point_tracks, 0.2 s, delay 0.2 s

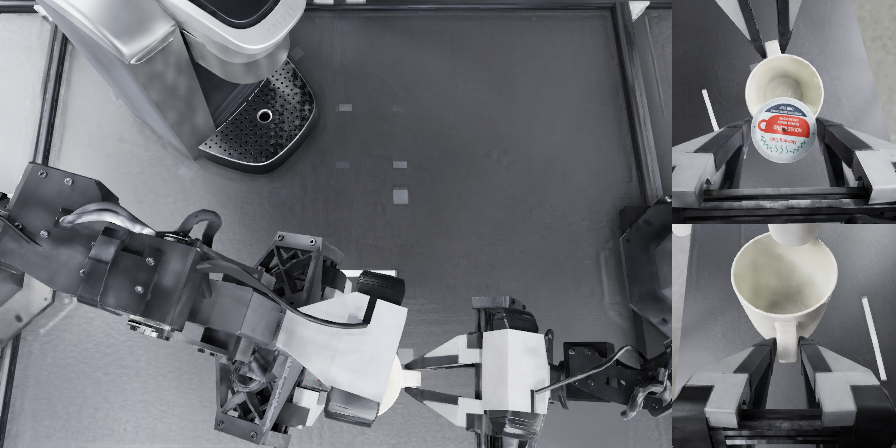R 78 151 587, -81 12 58, 7 -95 30, 16. L -3 116 514, 43 38 82, -27 92 -28, 49. Camera 794, 0 -29 -96
0: (539.6, 382.5, 0.517)
1: (415.7, 397.9, 0.582)
2: (416.8, 360.0, 0.592)
10: (255.9, 326.3, 0.416)
11: (320.7, 400.9, 0.504)
12: (343.1, 320.9, 0.524)

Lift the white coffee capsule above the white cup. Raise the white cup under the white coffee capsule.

0: (539.6, 384.4, 0.513)
1: (414.5, 391.5, 0.579)
2: (415.0, 370.1, 0.585)
10: (251.4, 327.4, 0.407)
11: (323.7, 394.1, 0.496)
12: (341.5, 331.8, 0.511)
